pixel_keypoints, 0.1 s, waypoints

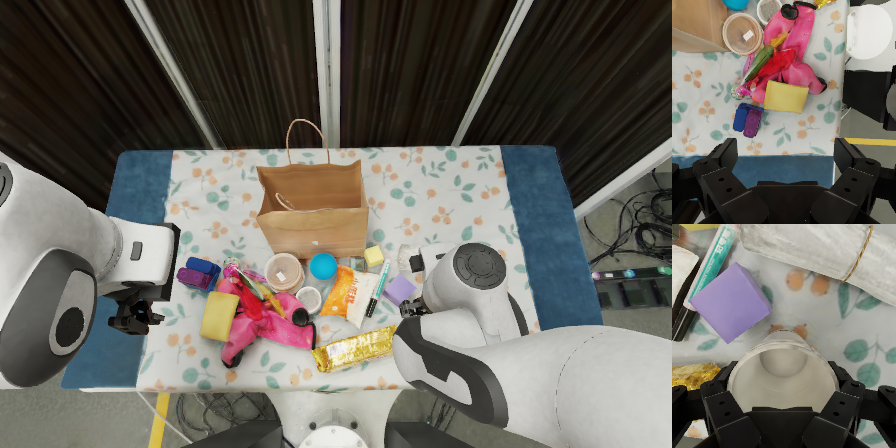R 197 179 818, 2 38 92, 98 -18 5, 73. L -267 98 595, 3 36 93, 0 93 -36, 85. Camera 896, -3 -38 -92

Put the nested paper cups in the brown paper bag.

R605610502572633502612621501
